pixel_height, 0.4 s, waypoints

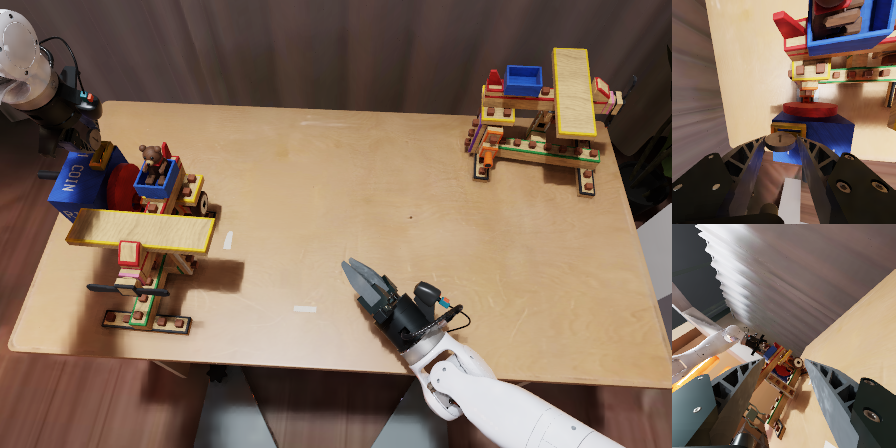R 25 692 290, -67 -19 72, 28 83 48, 49. L -424 616 496, 1 98 21, -10 21 -97, 36. Camera 829, 0 88 47, 100 0 0

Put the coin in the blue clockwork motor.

R351266136500500500501 L090140209499500500464
